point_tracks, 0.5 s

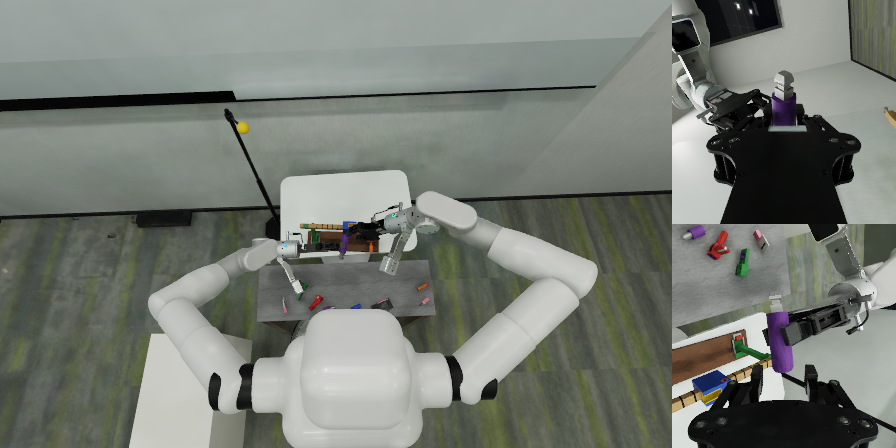R 61 33 1035, -67 24 71, -74 -35 -58, 35. L 17 69 1068, 99 -8 -7, 9 15 99, 21. Camera 1368, -2 -38 -93
0: (386.2, 225.8, 0.950)
1: (362.1, 237.8, 1.051)
2: (349.5, 231.9, 1.019)
10: (303.8, 248.7, 1.077)
11: (341.7, 246.5, 1.088)
12: (340.8, 245.4, 1.047)

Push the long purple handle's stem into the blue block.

0: (392.8, 219.9, 0.973)
1: (368.8, 235.7, 1.070)
2: (356.2, 222.7, 1.045)
10: (305.9, 266.2, 1.044)
11: (342.4, 253.8, 1.062)
12: (342.3, 252.2, 1.043)
